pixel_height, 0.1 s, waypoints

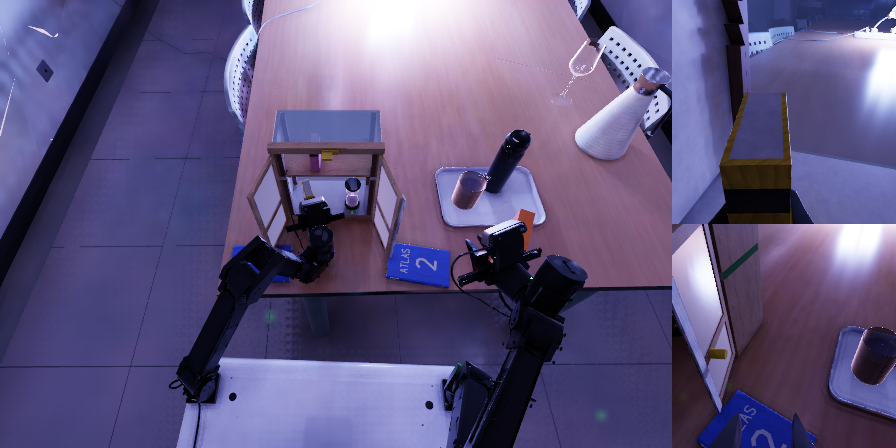R 274 672 349, -32 34 88, 94 0 34, 23. L -94 894 605, -26 1 97, 97 1 26, 22. Camera 962, -2 86 51, 100 2 0

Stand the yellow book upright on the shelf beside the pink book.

R476242289500500500501 L310202075501500500478
